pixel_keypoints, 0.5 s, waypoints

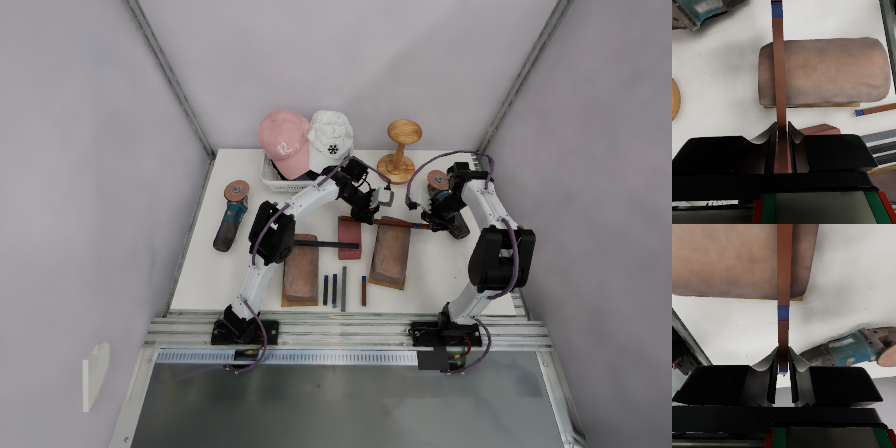R 319 9 977, -35 42 84, 18 -85 50, 14. L 121 -15 1014, 72 48 50, -20 83 -51, 14. Camera 964, -1 -51 -86

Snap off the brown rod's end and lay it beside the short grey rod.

R619461525597500512595493506 L511468507535498511535491504
